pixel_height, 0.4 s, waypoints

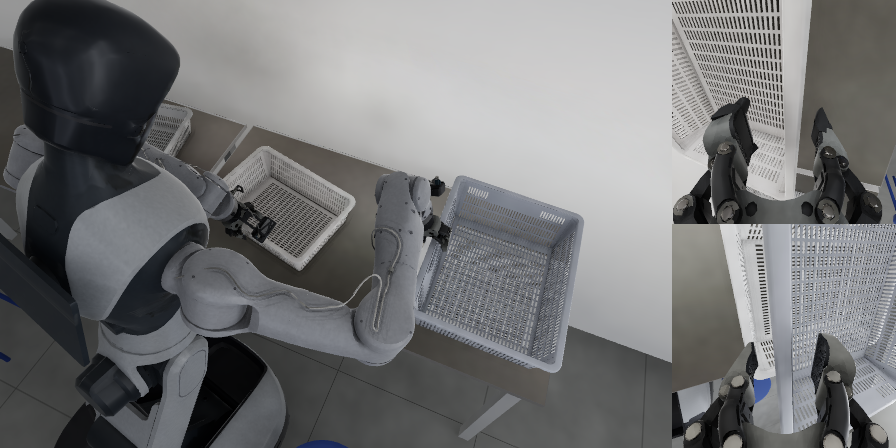R 254 978 630, 45 89 9, 84 -39 -38, 56. L -251 1110 762, 28 93 25, -56 37 -74, 57. Camera 1215, 0 82 57, 100 0 0

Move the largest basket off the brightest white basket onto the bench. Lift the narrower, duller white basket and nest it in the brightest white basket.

R438245214499500500458 L253230084500500501457
